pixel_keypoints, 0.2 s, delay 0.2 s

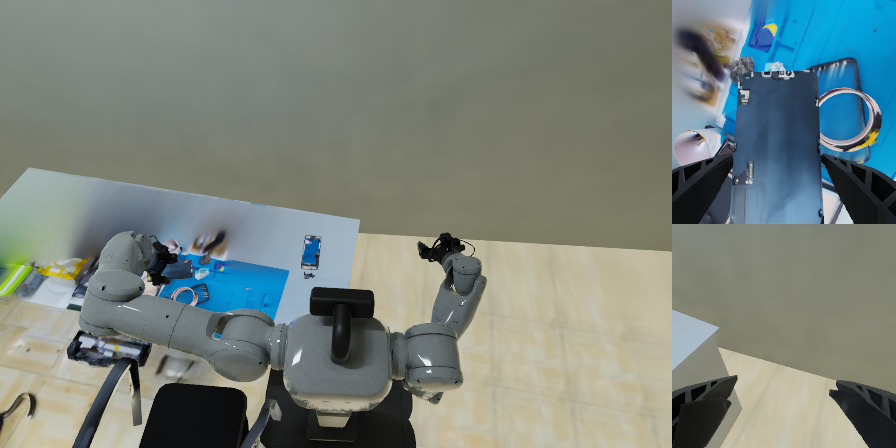R 343 65 1242, -15 -37 92, 98 -18 9, 79. L -593 162 1237, 0 35 94, 17 92 -35, 71. Camera 1265, 2 -55 -83

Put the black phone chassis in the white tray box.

L288576479308590494300573473
